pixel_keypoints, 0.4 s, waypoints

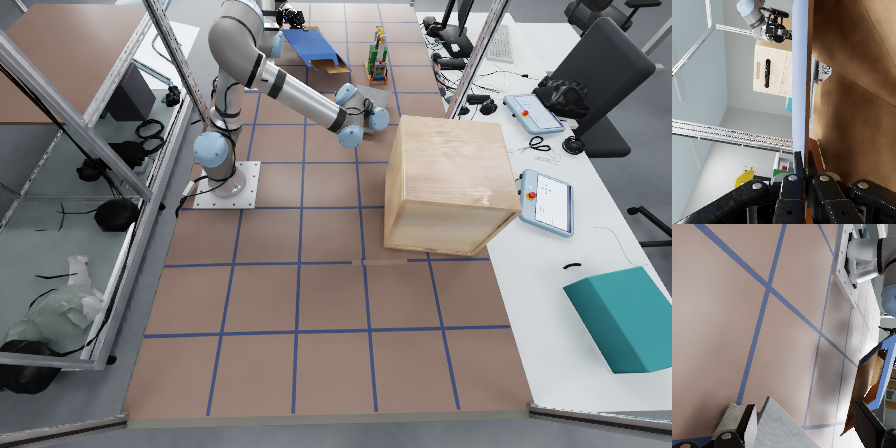R 27 -485 1239, -40 -40 82, -22 -83 -52, 73. L -168 -1050 1548, 53 76 -38, -19 54 82, 4. Camera 993, 2 -49 -87

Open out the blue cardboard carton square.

R519337500508352503504315497 L471181481480201477481198485
